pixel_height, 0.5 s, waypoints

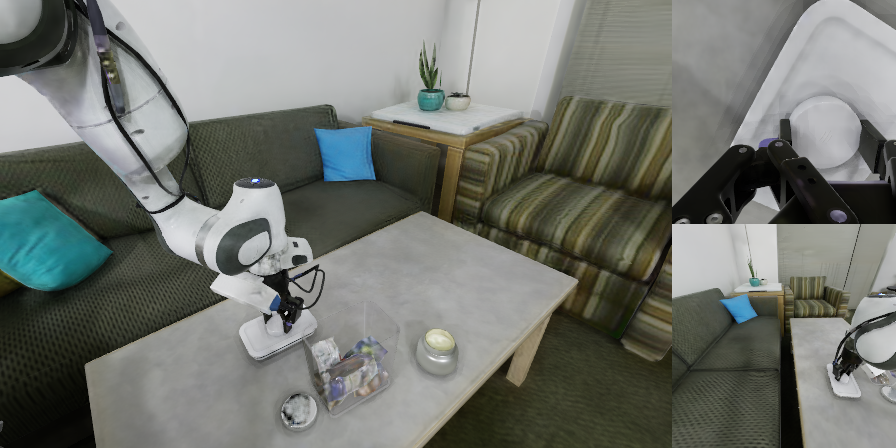R -142 564 545, 1 100 0, -87 0 49, 51. Camera 606, -1 49 87, 100 2 0

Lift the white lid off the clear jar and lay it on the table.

R278326035499502502460
